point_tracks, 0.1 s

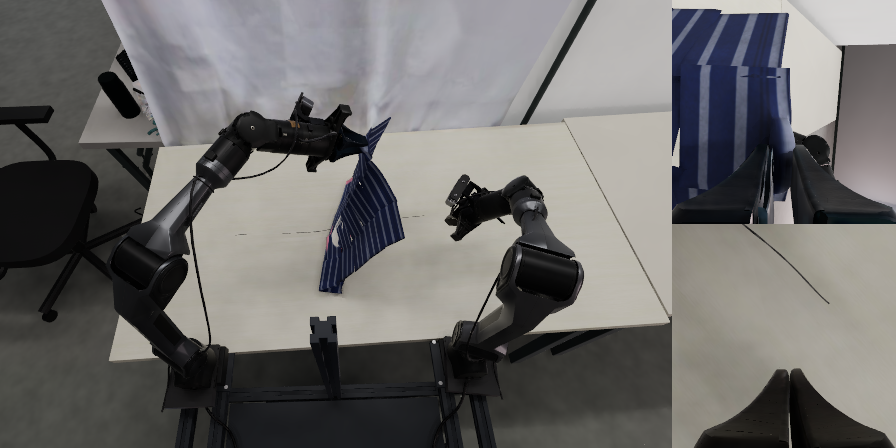R 296 -11 951, -38 22 90, 58 -70 41, 0. L 43 -156 723, 87 -3 50, 42 -50 -76, 11. Camera 939, -2 -51 -86
0: (486.0, 207.8, 0.843)
1: (449.4, 222.5, 0.946)
2: (453.0, 217.1, 0.955)
10: (301.8, 138.5, 0.663)
11: (361.8, 138.4, 0.711)
12: (354.4, 149.1, 0.735)

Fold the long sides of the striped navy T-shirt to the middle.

0: (483.9, 206.1, 0.854)
1: (446.3, 221.7, 0.954)
2: (449.3, 216.1, 0.963)
10: (318.3, 132.2, 0.653)
11: (377.2, 131.6, 0.702)
12: (372.4, 138.7, 0.718)
